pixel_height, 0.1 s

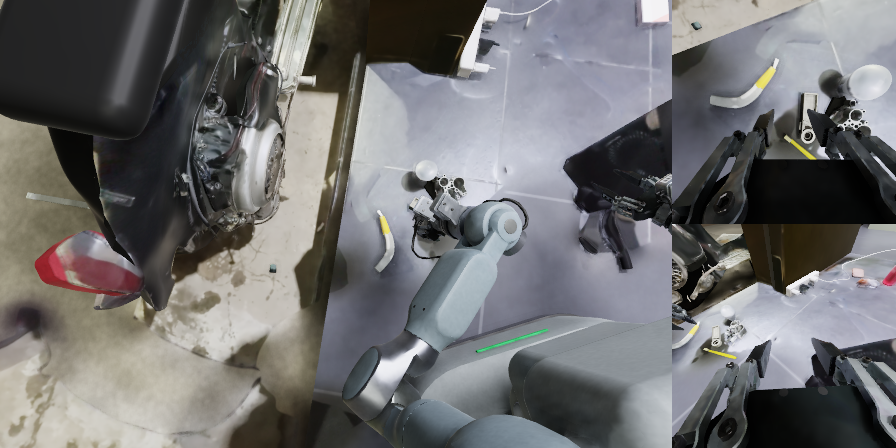R 598 893 262, -44 59 68, 83 -1 56, 59. L 208 1030 199, -26 94 23, 51 -7 86, 47. Camera 1284, 0 98 18, 100 0 0

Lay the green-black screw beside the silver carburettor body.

R607179391500500500501 L407225255500495500501
